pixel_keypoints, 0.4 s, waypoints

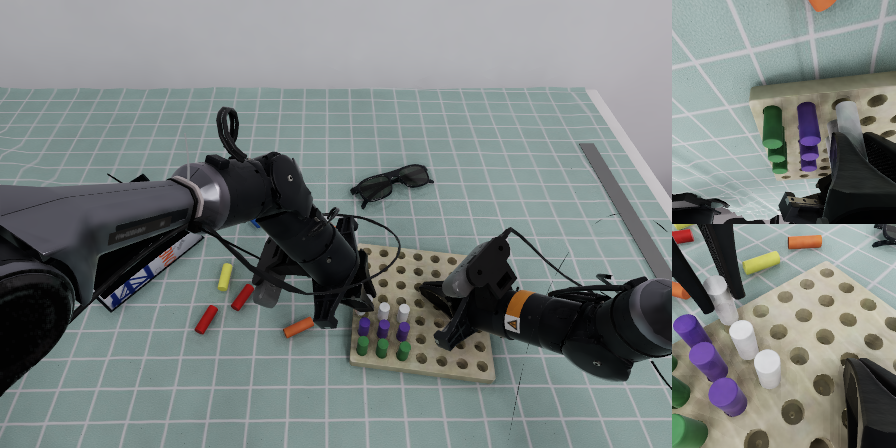R 131 93 608, -62 -10 78, 69 -55 47, 0. L 35 95 562, 48 60 63, 20 -78 59, 12. Camera 554, 2 -63 -78

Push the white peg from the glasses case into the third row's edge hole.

R674635501591611503598597503 L482538511530607503527627515
